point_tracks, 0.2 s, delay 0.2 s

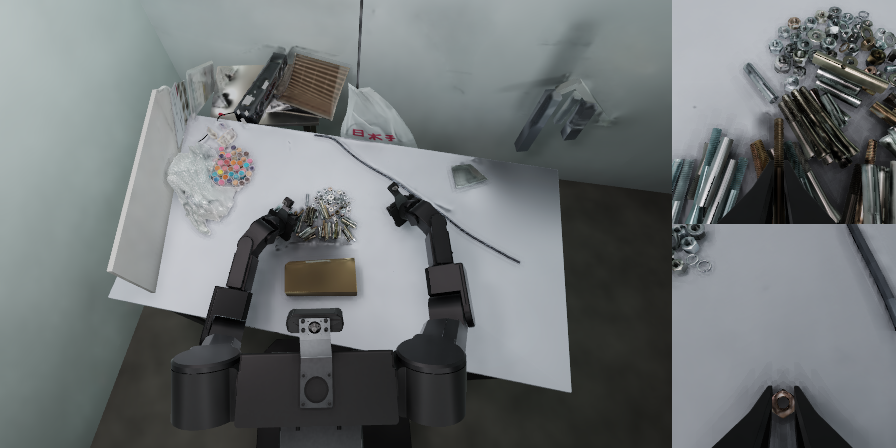R 190 -55 1260, -41 -13 90, 76 -60 26, 15. L -142 -20 1238, 47 -27 84, 78 57 -26, 6. Camera 1144, -2 -41 -91
0: (411.4, 211.5, 1.152)
1: (387.2, 211.0, 1.256)
2: (394.4, 205.1, 1.265)
10: (272.5, 227.8, 1.137)
11: (297.3, 220.4, 1.234)
12: (291.5, 216.0, 1.241)

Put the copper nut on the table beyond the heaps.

0: (411.7, 207.1, 1.124)
1: (387.3, 206.5, 1.228)
2: (393.6, 201.4, 1.236)
10: (271.0, 224.4, 1.109)
11: (295.8, 216.5, 1.207)
12: (291.2, 213.0, 1.212)
